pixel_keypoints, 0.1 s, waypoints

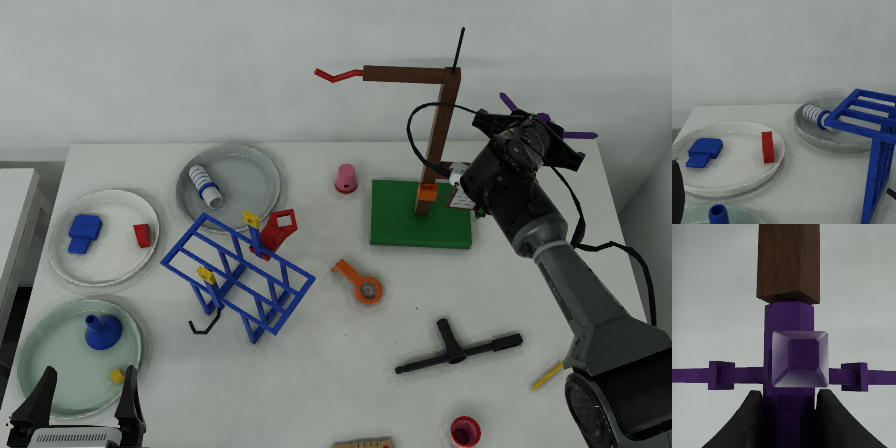R 278 -135 822, 47 -38 80, -84 -46 27, 20. L -293 185 716, -2 -82 57, 100 -1 2, 89. Camera 912, 0 -50 -87

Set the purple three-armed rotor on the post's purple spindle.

R682390500721367497682341503 L232877500301731500210732500
